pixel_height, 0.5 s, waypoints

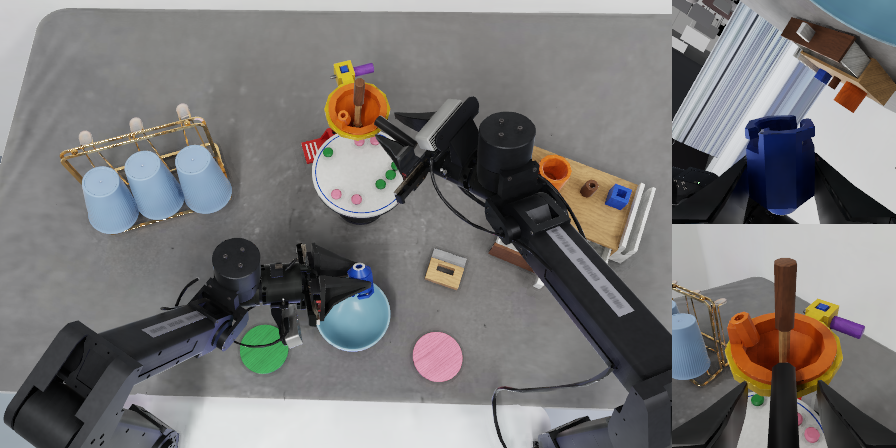R 62 712 425, -73 30 62, 64 -2 77, 41. L 14 825 246, 98 14 11, -17 55 82, 34. Camera 976, -2 93 37, 100 2 0

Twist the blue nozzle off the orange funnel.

R412140270498501499501 L353296103506497513466
